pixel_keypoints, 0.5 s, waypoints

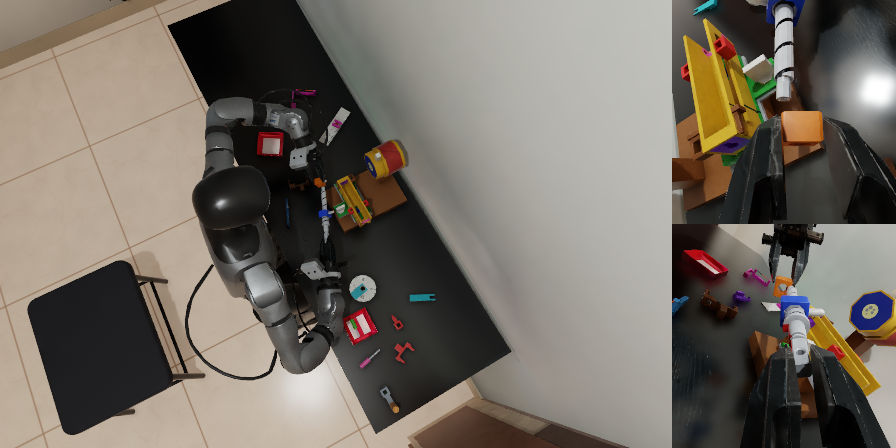R -25 45 1165, -7 -95 29, 79 -23 -56, 10. L -51 -125 1213, 33 86 39, -92 19 36, 24. Camera 1257, 0 -28 -96

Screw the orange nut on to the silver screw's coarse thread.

R494590501487525498493524503 L469374493481435489487433495
